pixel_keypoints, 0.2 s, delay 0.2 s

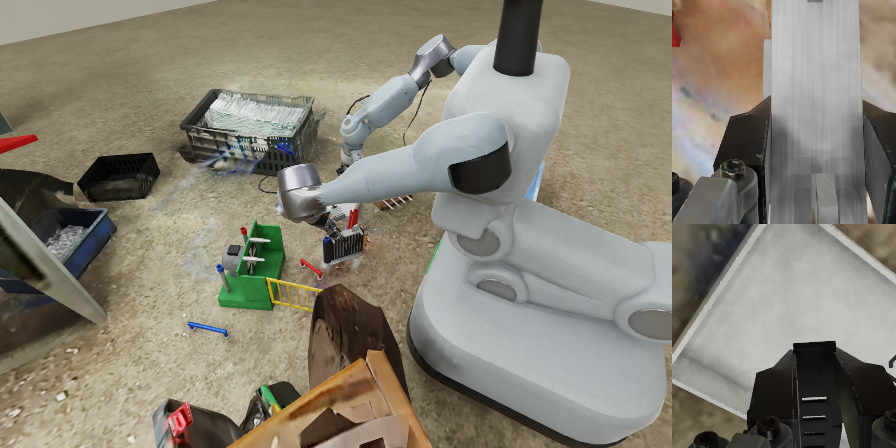R 39 -143 1468, -9 61 79, -95 17 -25, 15. L 27 50 1331, 53 42 73, 37 66 -65, 29. Camera 1090, 0 -70 -71

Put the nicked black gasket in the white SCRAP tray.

R510419504510449504504451506 L489500500508523507506518493
